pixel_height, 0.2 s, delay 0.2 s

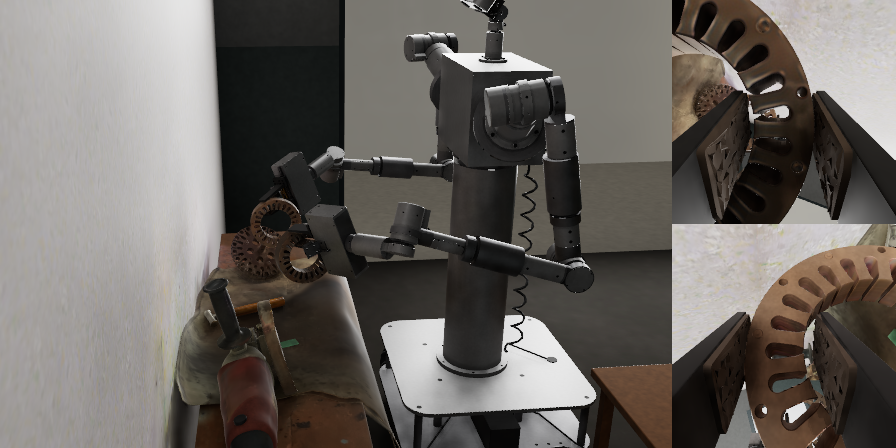R -175 627 1855, -58 25 -77, 34 94 5, 31. L -81 595 1553, -70 17 70, -33 -94 -10, 29. Camera 888, 0 34 94, 100 0 0

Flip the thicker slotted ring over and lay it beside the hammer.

R267205263499500501469 L298235296502500500471
